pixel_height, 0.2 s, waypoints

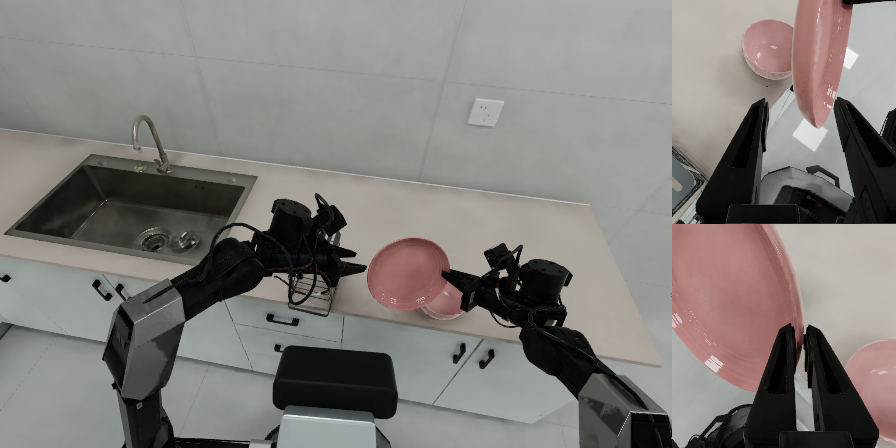R 244 597 413, -63 30 71, 78 24 58, 5. L 52 553 411, 84 45 29, 42 -21 -88, 39. Camera 876, 2 74 68, 100 -2 0

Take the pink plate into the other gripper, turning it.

R448274279500500500495 L365260320498496501501
